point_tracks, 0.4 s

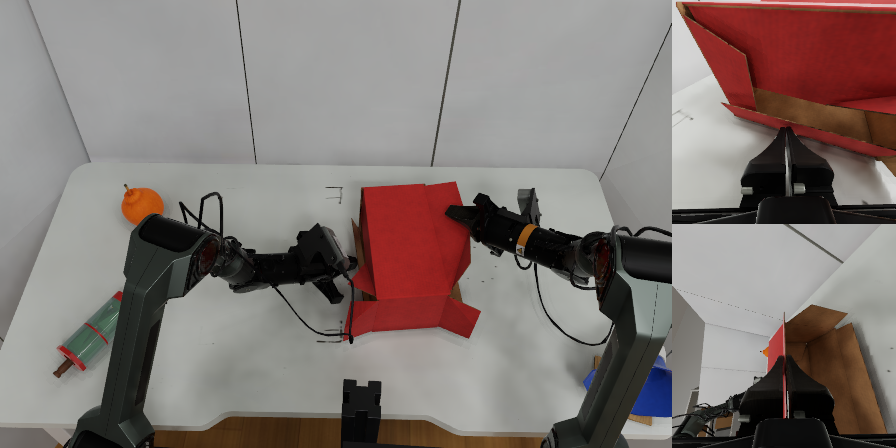R 212 -20 1057, -72 -33 61, 37 55 75, 3. L 28 75 1135, 82 -2 57, 41 71 -57, 0. Camera 980, 0 -62 -79
0: (516.1, 236.2, 0.985)
1: (453.7, 209.2, 1.049)
2: (456.5, 216.5, 1.066)
10: (296.6, 267.1, 1.067)
11: (352.7, 267.1, 1.129)
12: (348.2, 259.2, 1.141)

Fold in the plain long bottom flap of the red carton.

0: (515.2, 236.4, 0.985)
1: (452.8, 210.2, 1.050)
2: (455.3, 216.5, 1.065)
10: (310.2, 262.2, 1.062)
11: (366.6, 262.4, 1.123)
12: (362.2, 254.4, 1.134)
